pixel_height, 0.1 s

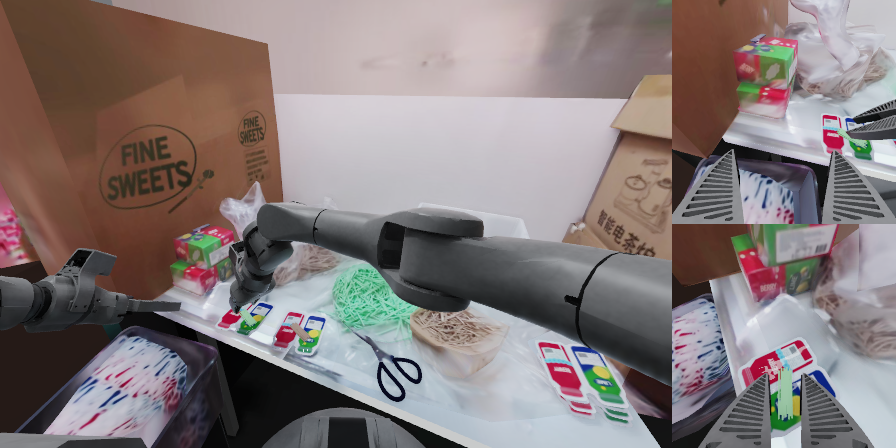R -253 536 581, -37 84 40, 73 0 68, 40. L -438 458 501, 12 67 73, 99 0 -17, 118. Base. Camera 587, 0 44 90, 100 0 0

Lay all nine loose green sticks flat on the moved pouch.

R246300070500500500542 L153303128500500500501 B500500500
